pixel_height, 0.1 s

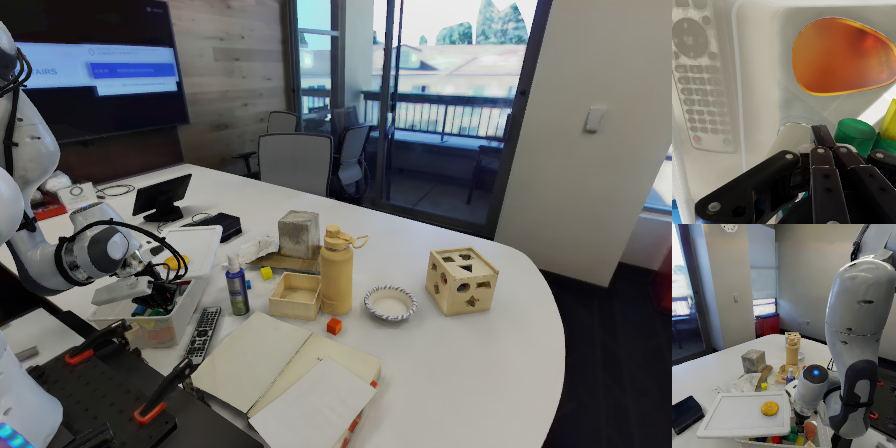R -457 603 699, 26 96 12, -96 26 -2, 0. Camera 643, 0 44 90, 100 1 0

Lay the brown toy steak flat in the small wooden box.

R172314039497497499499
